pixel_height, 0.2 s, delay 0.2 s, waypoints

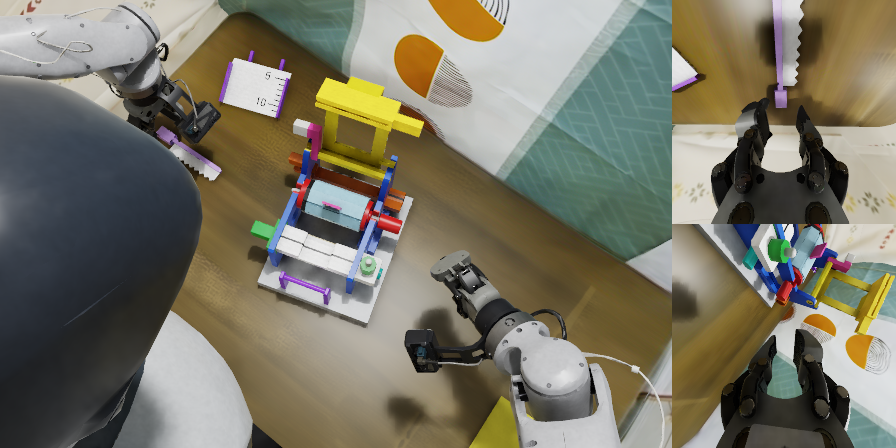R 162 931 263, -41 54 73, -33 -84 43, 24. L -313 1052 558, -1 100 -1, -56 -1 -83, 34. Camera 1105, 0 94 33, 100 0 0

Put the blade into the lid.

R446268174500500500499 L160122057503502502501
